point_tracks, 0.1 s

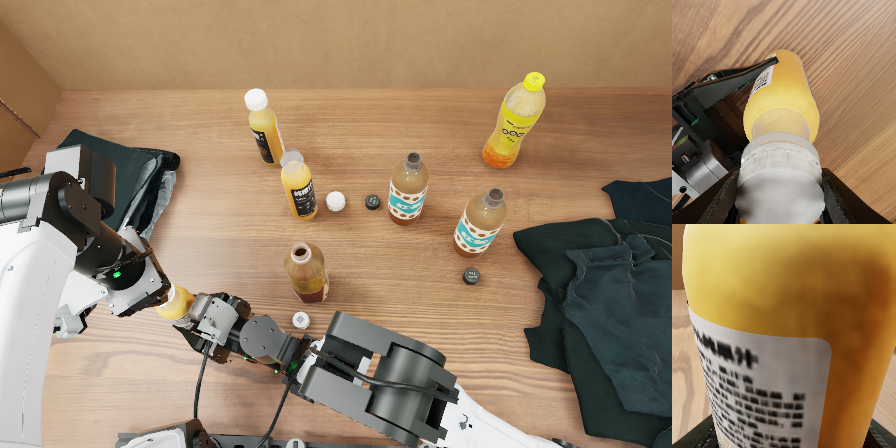R -251 151 710, -92 -29 26, 38 -84 39, 53. L -256 92 593, 7 43 90, -57 -72 39, 38. Camera 752, -6 -44 -89
0: (249.6, 338.9, 0.678)
1: (176.9, 333.4, 0.695)
2: (199.0, 293.8, 0.724)
10: (108.4, 258.9, 0.485)
11: (147.5, 273.3, 0.605)
12: (164.1, 305.0, 0.582)

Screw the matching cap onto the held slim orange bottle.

0: (249.5, 338.9, 0.678)
1: (177.5, 332.3, 0.696)
2: (198.4, 294.9, 0.723)
10: (114.0, 259.2, 0.496)
11: (152.7, 278.5, 0.612)
12: (163.4, 304.6, 0.592)
